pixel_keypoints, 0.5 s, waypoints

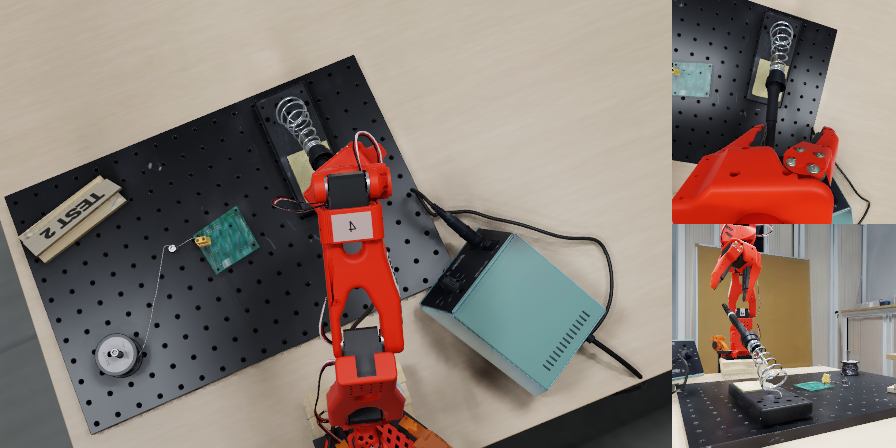R 12 -49 909, -3 -7 100, 79 -61 -2, 47. Camera 1044, 0 -23 -97

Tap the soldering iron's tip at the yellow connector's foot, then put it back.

R587440488546452492613405487
